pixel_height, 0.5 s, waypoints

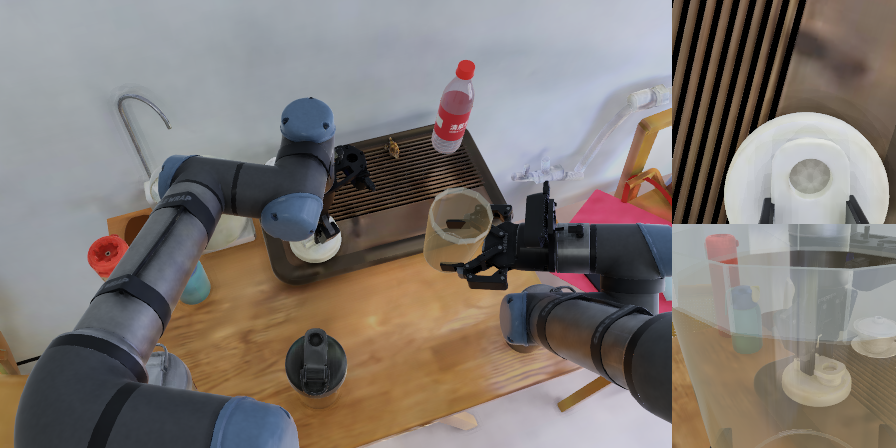R 180 805 421, -92 34 21, 22 0 97, 78. L -40 905 504, 0 100 -1, 53 0 -85, 38. Camera 1007, 0 87 50, 100 0 0

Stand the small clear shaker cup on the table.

R446245202500500500460 L314231098500500500520
